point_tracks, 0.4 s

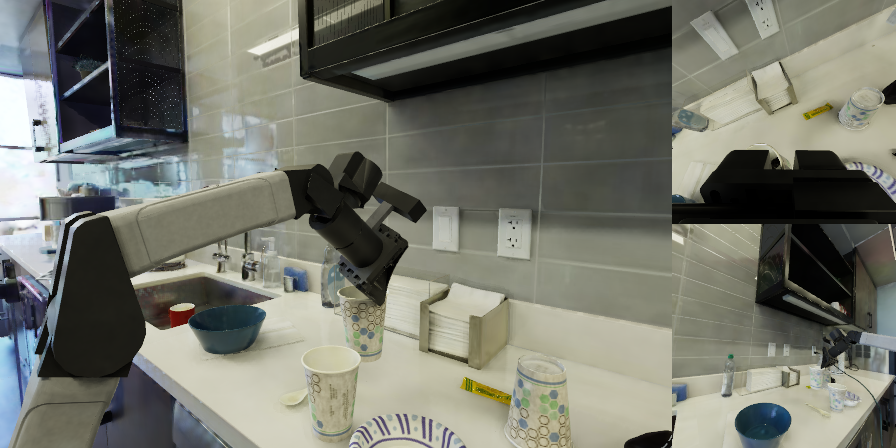R 68 123 601, 57 55 60, 48 37 -79, 3. Camera 370, -1 -99 -10
0: (335.2, 263.3, 0.528)
1: (373.3, 295.4, 0.610)
2: (381.5, 303.0, 0.592)

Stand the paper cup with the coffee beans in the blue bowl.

0: (283.2, 240.0, 0.581)
1: (314.8, 269.7, 0.676)
2: (322.1, 274.9, 0.662)
